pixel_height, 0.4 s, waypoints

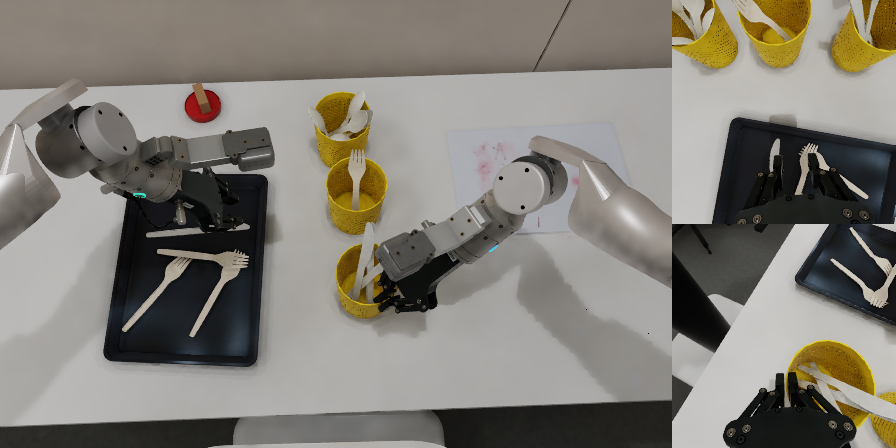R 64 750 187, -61 71 -35, -50 -1 87, 5. L -147 716 311, 41 91 11, 23 1 -97, 28. Camera 852, 0 93 38, 100 0 0

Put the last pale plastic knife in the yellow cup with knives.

R383303102500500500495 L222216046493516533501
